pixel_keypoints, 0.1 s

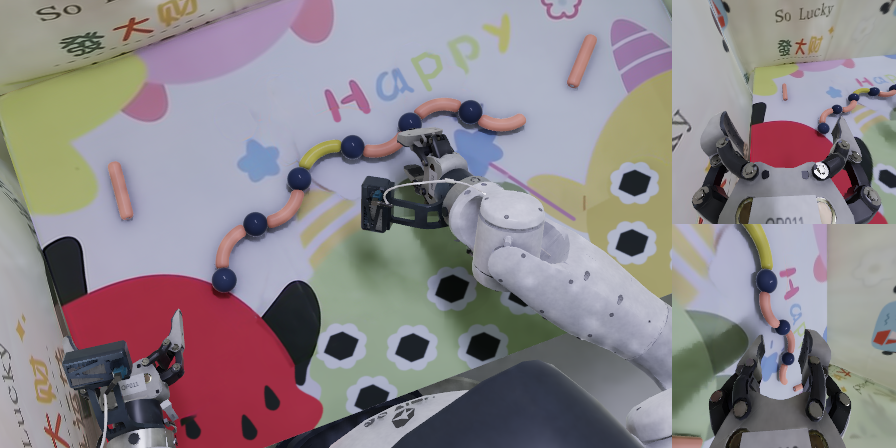R 105 -100 1255, -40 -49 77, 0 -85 -53, 49. L -255 115 1101, -24 -86 46, 97 -24 5, 126. Camera 1282, 0 -23 -97

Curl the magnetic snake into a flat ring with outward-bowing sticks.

R617454505574424504572364505
